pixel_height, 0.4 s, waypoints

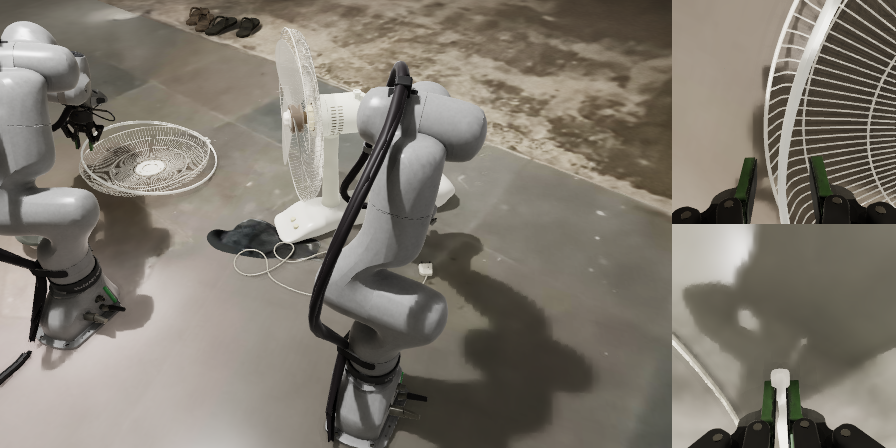R 149 990 967, -33 94 -8, 38 5 -93, 11. L -908 891 1369, -24 97 -3, 96 25 12, 39. Camera 1008, 0 68 73, 100 0 0

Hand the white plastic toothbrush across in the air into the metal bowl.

R387240046500500501490 L086134176501505498501
